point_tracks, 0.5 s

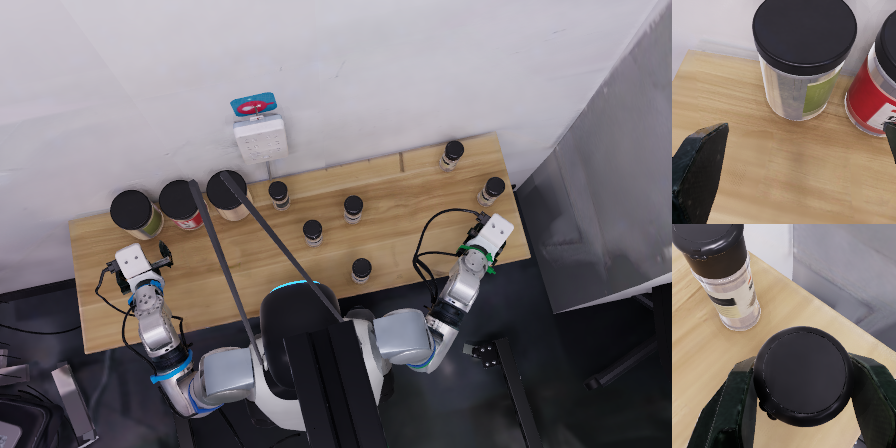R 333 13 1448, 47 -47 75, 80 58 -13, 40. L -392 59 1376, -32 -61 73, 92 -38 9, 79. Camera 1507, 0 -23 -97
0: (474.9, 259.2, 1.358)
1: (480.8, 222.1, 1.452)
2: (504.4, 238.6, 1.444)
10: (149.3, 293.7, 1.289)
11: (165.1, 243.7, 1.381)
12: (118.9, 262.6, 1.372)

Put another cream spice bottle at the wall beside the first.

0: (477.0, 256.0, 1.336)
1: (490.9, 224.1, 1.427)
2: (498.8, 229.6, 1.425)
10: (149.4, 293.6, 1.289)
11: (165.4, 243.6, 1.381)
12: (118.7, 262.7, 1.372)
